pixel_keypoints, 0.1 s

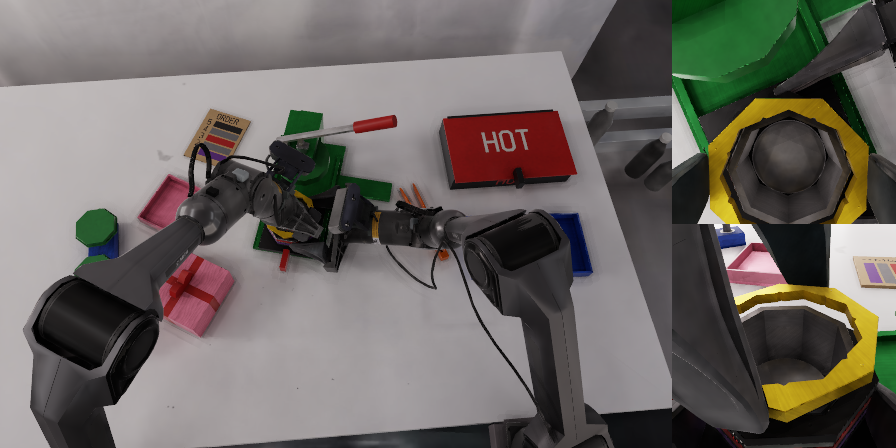R -54 0 915, -92 -4 39, 22 -89 41, 82. L -77 -20 880, 19 12 97, 83 51 -23, 80. Camera 860, 0 -42 -91

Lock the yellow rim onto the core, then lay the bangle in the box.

R534505500463535503475466497 L431467510476507509432467507
